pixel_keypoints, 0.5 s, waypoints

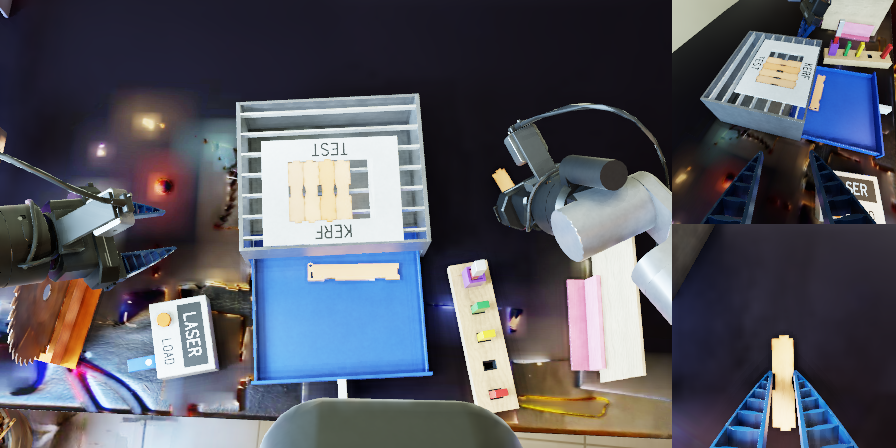R 266 -45 1178, -21 -14 97, 88 -47 12, 20. L -220 10 983, 75 -10 65, 32 92 -23, 45. Camera 1142, 0 -25 -97

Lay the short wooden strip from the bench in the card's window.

R706458457659452462679437462 L232529500333552500318475501
